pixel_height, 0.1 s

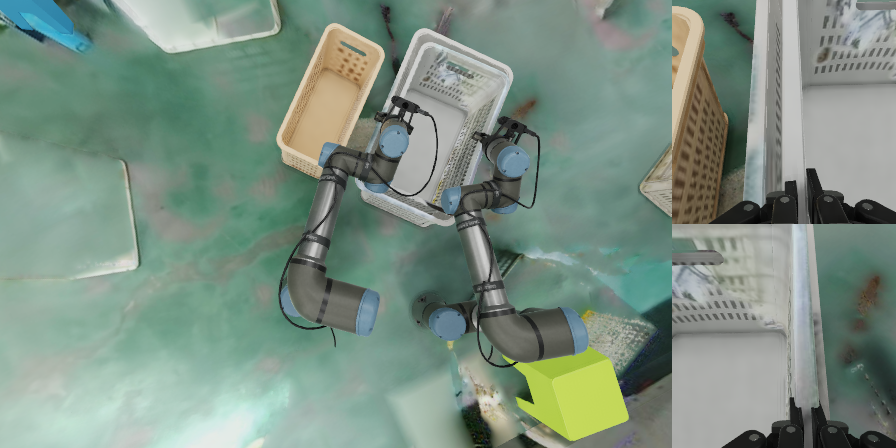R 584 1137 321, 21 86 47, 92 -1 -39, 9. L 263 1133 379, 21 84 50, 92 0 -39, 11. Camera 1434, 6 100 2, 100 -6 0

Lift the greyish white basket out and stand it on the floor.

R491133339500500500492 L397113344501500500489
